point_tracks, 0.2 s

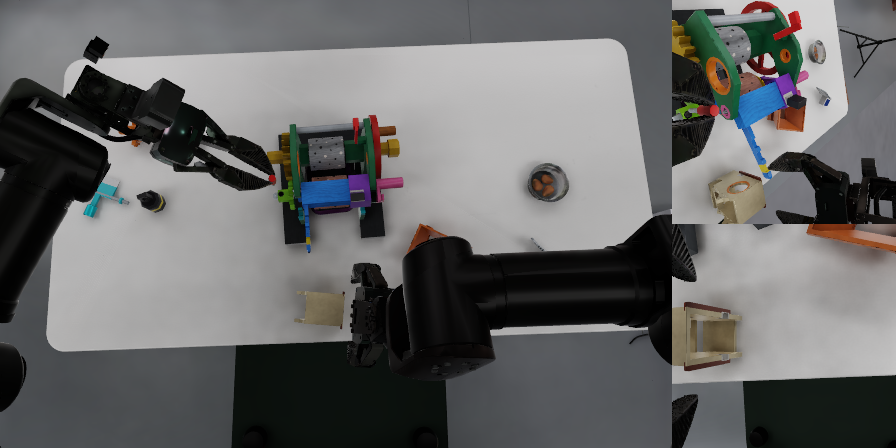R 21 150 768, -25 14 96, -7 98 -17, 95. L -109 -73 691, 78 35 52, -31 94 -17, 10. Camera 867, -1 -17 -99
0: (371.3, 314.9, 0.653)
1: (350.6, 277.9, 0.778)
2: (346.2, 345.8, 0.759)
10: (192.6, 142.3, 0.629)
11: (262.6, 185.7, 0.689)
12: (269.1, 167.8, 0.694)

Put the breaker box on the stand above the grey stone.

0: (371.6, 314.1, 0.653)
1: (350.9, 277.1, 0.778)
2: (346.4, 344.9, 0.759)
10: (192.8, 144.3, 0.635)
11: (265.0, 183.1, 0.692)
12: (269.0, 171.3, 0.696)
